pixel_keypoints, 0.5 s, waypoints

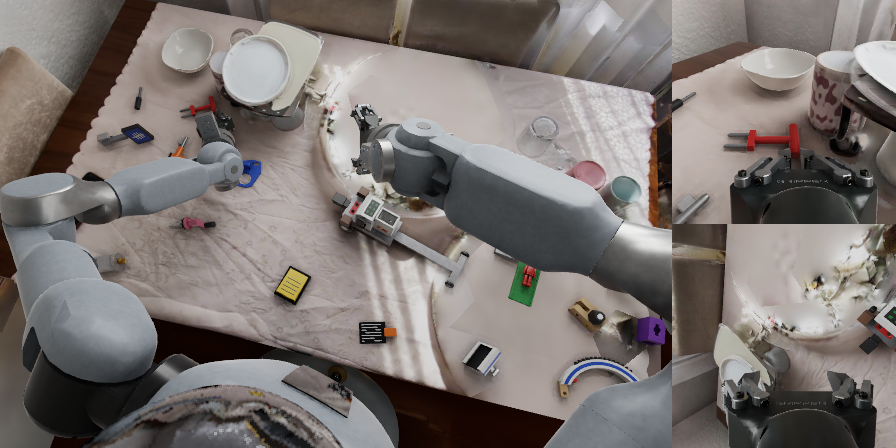R 35 -171 859, -25 -27 93, 3 96 28, 81. L -329 -304 1177, -25 -59 76, 95 -30 8, 13. Camera 1011, 0 -35 -94

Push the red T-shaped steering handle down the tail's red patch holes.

R537379500517334501518407499 L380364478382333480375336481
